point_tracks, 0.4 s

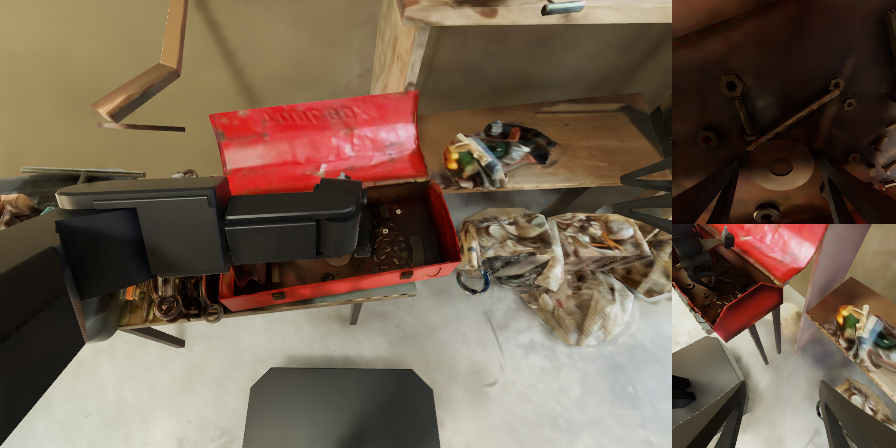R 394 -41 402, -63 -6 77, 57 -71 41, 56. L 4 50 572, -1 50 86, 100 9 -4, 65. Base. Camera 1367, 0 -50 -87
0: (789.6, 191.7, 0.309)
1: (623.6, 213.2, 0.387)
2: (633.4, 175.4, 0.418)
10: (339.4, 217.5, 0.468)
11: (360.4, 252.2, 0.570)
12: (316.0, 248.1, 0.574)
base: (0.000, 0.000, 0.000)

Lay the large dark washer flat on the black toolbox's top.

0: (789.6, 191.9, 0.309)
1: (623.6, 213.0, 0.387)
2: (633.4, 175.5, 0.418)
10: (337.7, 220.4, 0.474)
11: (348.7, 253.5, 0.576)
12: (325.7, 251.6, 0.578)
base: (0.000, 0.000, 0.002)
